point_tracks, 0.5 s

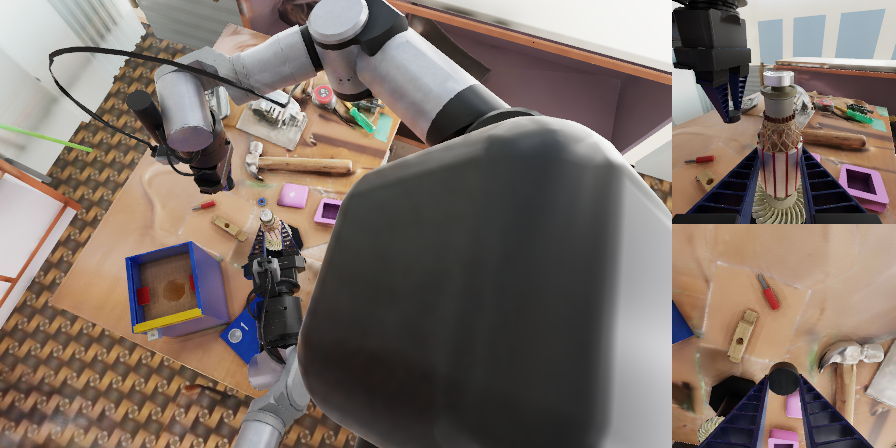R -243 -92 843, -11 31 94, 12 -94 32, 31. L -134 4 793, -14 -94 32, 99 -14 4, 38. Camera 889, 0 -32 -95
0: (216.5, 156.4, 0.730)
1: (223.9, 192.7, 0.835)
2: (228.8, 172.1, 0.851)
10: (277.1, 282.6, 0.754)
11: (285.8, 223.9, 0.794)
12: (257.9, 227.7, 0.791)

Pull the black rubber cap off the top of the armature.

0: (228.4, 174.2, 0.804)
1: (235.5, 199.4, 0.915)
2: (237.1, 191.8, 0.921)
10: (277.2, 282.6, 0.754)
11: (276.7, 225.1, 0.793)
12: (267.1, 226.4, 0.792)
